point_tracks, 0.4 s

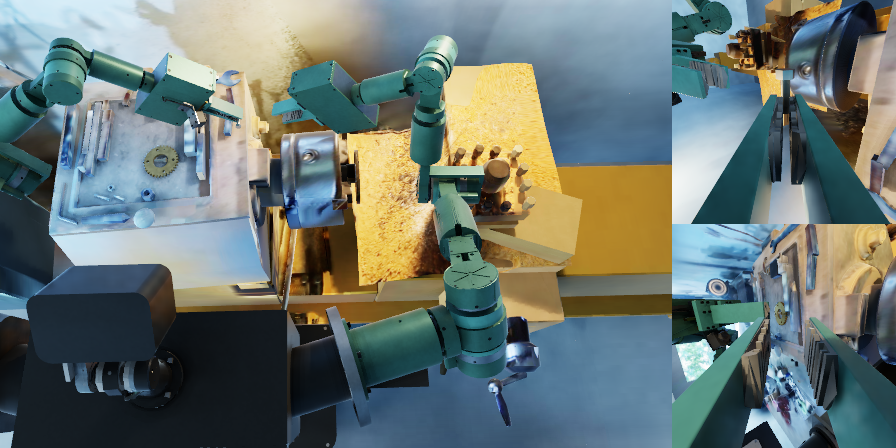R -99 -211 954, -82 5 57, 56 32 77, 22. L -197 -215 979, 77 18 61, -64 26 72, 5. Camera 1308, 1 -33 -94
0: (335.7, 100.3, 0.885)
1: (276.7, 107.1, 0.937)
2: (290.9, 118.0, 0.970)
10: (174.8, 92.3, 0.906)
11: (231.2, 116.3, 0.988)
12: (237.6, 110.8, 0.970)

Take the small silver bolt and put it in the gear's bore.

0: (339.5, 97.2, 0.888)
1: (280.5, 104.6, 0.941)
2: (294.6, 115.4, 0.973)
10: (141.4, 94.7, 0.899)
11: (186.6, 123.1, 1.005)
12: (194.1, 120.6, 0.996)
